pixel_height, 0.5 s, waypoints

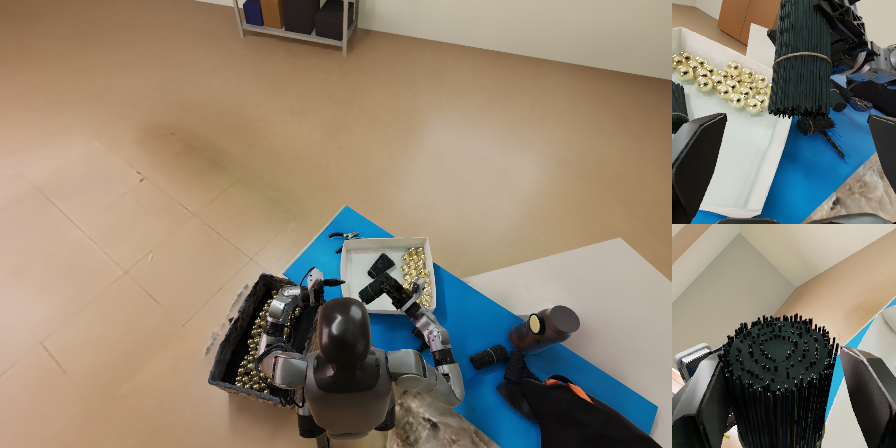R 155 1034 435, -67 -12 73, 42 75 51, 55. L 30 1063 407, 99 4 10, 11 -40 -91, 80. Camera 1233, 0 85 53, 100 0 0

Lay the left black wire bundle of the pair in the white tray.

R382279209502500506459 L344292170500500500501
